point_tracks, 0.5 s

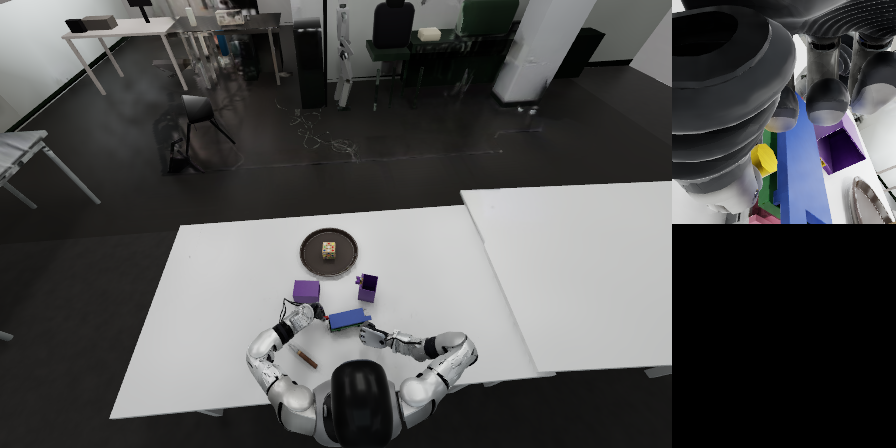R 117 385 991, -7 -9 99, 99 -8 7, 13, tips -5 -86 128, -7 -113 129, 4 -79 86, 19 -84 84, 33 -87 74. L -43 358 1032, 61 69 38, -20 -32 92, 13, tips -10 83 132, -12 109 132, -1 79 85, 14 83 83, 28 83 77. Camera 1062, -2 -64 -77
0: (375.2, 347.7, 0.871)
1: (363.6, 330.4, 0.990)
2: (372.6, 329.4, 0.992)
3: (-0.005, -0.086, 0.128)
4: (-0.007, -0.113, 0.129)
5: (0.004, -0.079, 0.086)
6: (0.019, -0.084, 0.084)
7: (0.033, -0.087, 0.074)
10: (303.8, 299.7, 0.987)
11: (323.9, 315.6, 1.047)
12: (325.3, 321.3, 1.017)
13: (-0.010, 0.083, 0.132)
14: (-0.012, 0.109, 0.132)
15: (-0.001, 0.079, 0.085)
16: (0.014, 0.083, 0.083)
17: (0.028, 0.083, 0.077)

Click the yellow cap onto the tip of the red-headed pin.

0: (384.5, 332.4, 0.860)
1: (369.4, 321.3, 0.976)
2: (374.6, 322.1, 0.979)
10: (303.8, 299.8, 0.987)
11: (324.2, 316.7, 1.041)
12: (325.1, 320.2, 1.023)
